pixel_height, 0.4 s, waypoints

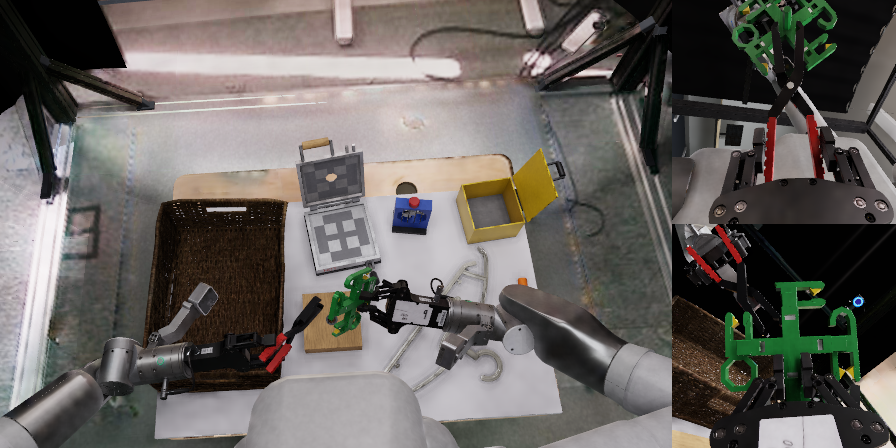R 30 954 287, -98 -18 11, 21 -72 67, 14. L -122 948 210, 98 -15 10, -17 -96 24, 45. Camera 1238, -2 91 41, 100 2 0

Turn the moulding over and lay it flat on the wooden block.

R368303284500500500486 L267350288500500501498
